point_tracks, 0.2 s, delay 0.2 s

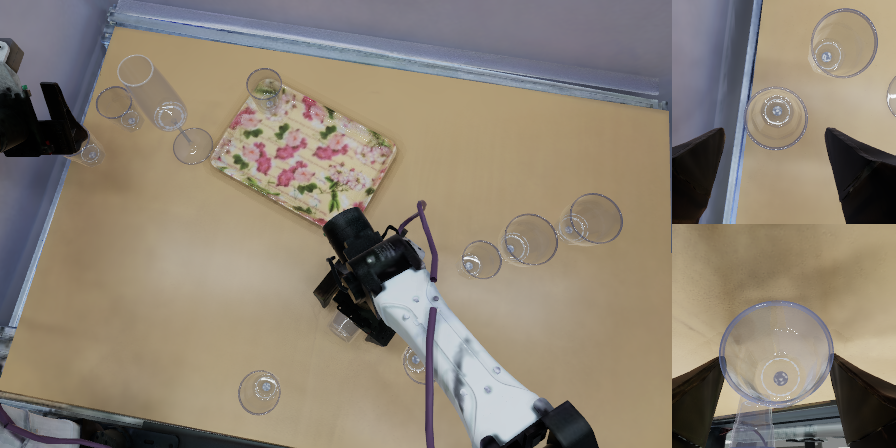R 24 153 714, -5 31 95, 79 59 -15, 83. L -457 -151 694, -1 -49 87, 100 0 1, 82. Camera 757, 0 -24 -97
0: (357.1, 306.9, 0.600)
1: (325.8, 297.2, 0.722)
2: (375.4, 335.9, 0.706)
10: (2.6, 156.4, 0.589)
11: (84.4, 130.3, 0.694)
12: (20.7, 130.3, 0.693)

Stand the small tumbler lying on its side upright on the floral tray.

0: (357.1, 306.6, 0.601)
1: (326.7, 297.5, 0.722)
2: (374.2, 334.6, 0.707)
10: (2.5, 156.4, 0.589)
11: (84.6, 130.3, 0.694)
12: (20.4, 130.3, 0.693)
